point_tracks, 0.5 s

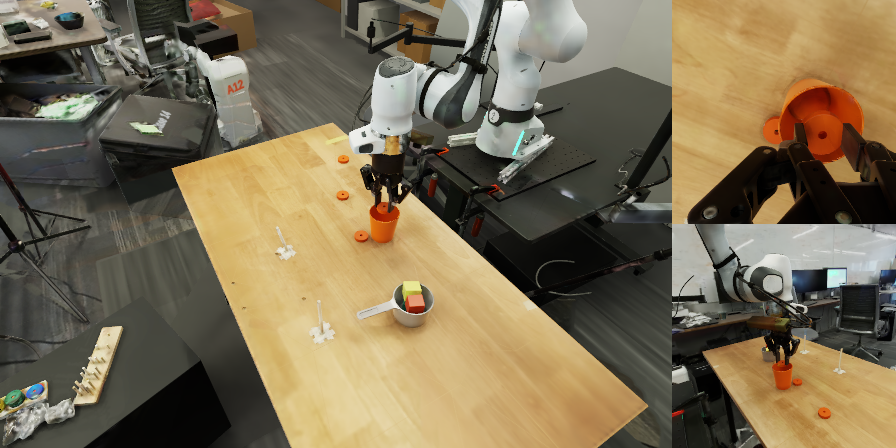R 120 -49 1001, 2 74 68, 79 41 -46, 36. Camera 755, -1 -73 -68
0: (387.9, 163.8, 0.919)
1: (375.2, 200.1, 1.013)
2: (394.1, 208.7, 0.988)

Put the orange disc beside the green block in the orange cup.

0: (389.7, 163.1, 0.916)
1: (382.4, 202.0, 1.003)
2: (389.2, 205.3, 0.993)
